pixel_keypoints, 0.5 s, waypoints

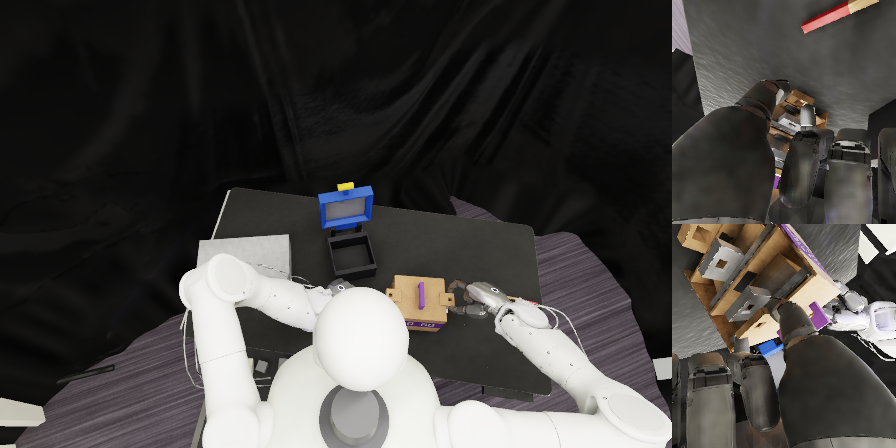R 357 234 1132, -60 34 73, -9 87 -48, 38, tips -44 -75 204, -42 -125 202, -23 -72 106, -6 -78 95, 15 -80 89. L 71 274 1182, 28 56 78, 44 -80 41, 22, tips -43 83 197, -42 116 198, -18 76 104, 0 81 93, 21 83 87. Camera 1243, 0 -48 -88

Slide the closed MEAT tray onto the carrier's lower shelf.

R641572527608584513609593529i500500500 L512622529516628537507647535r500500500l500500500
